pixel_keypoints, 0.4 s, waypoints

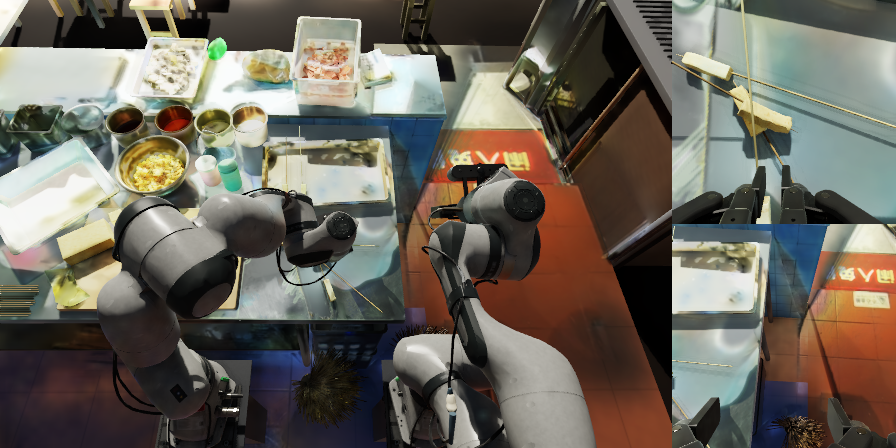R 299 -28 1018, -2 2 100, 100 -4 2, 89. L -23 106 1276, -10 29 95, 96 -24 17, 17. Camera 1255, 3 -50 -86

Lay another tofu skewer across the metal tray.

R637479500597484500642482500 L496565481496573483488576483
